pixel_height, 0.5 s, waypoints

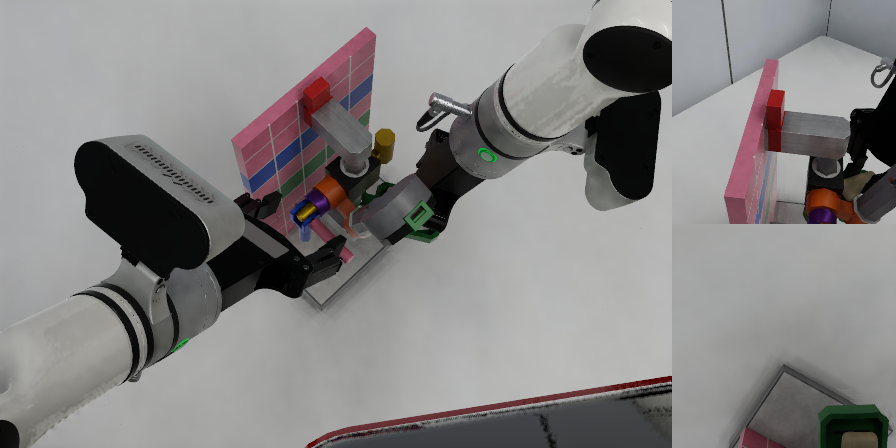R 69 675 281, -30 95 6, -23 -1 -97, 23. L -30 598 225, 49 67 56, 79 -7 -60, 58. Camera 831, 0 93 36, 100 0 0

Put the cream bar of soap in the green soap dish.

R411203149500500499477 L299229233500500500501
